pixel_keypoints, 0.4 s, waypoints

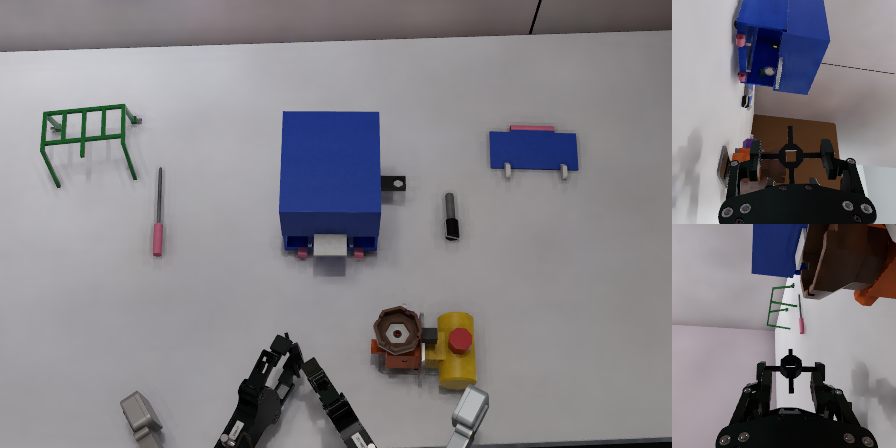R -21 170 977, -52 -70 49, 16 49 86, 35. L -59 153 994, 46 -80 38, -16 -49 -86, 55. Camera 1039, 0 -45 -89

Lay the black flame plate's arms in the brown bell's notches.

R536854502476710506485733501 L395844500444693518451710483
